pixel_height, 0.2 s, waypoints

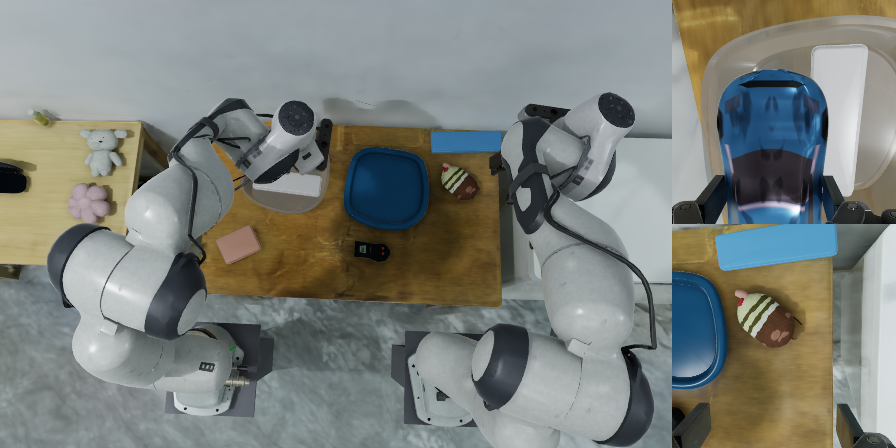R 408 1106 353, -14 99 0, 99 14 -7, 88. L -123 1214 449, -15 97 16, -13 14 -98, 70. Camera 1358, 0 98 21, 100 0 0

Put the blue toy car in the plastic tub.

R511174253500500500501 L286152127500500500460
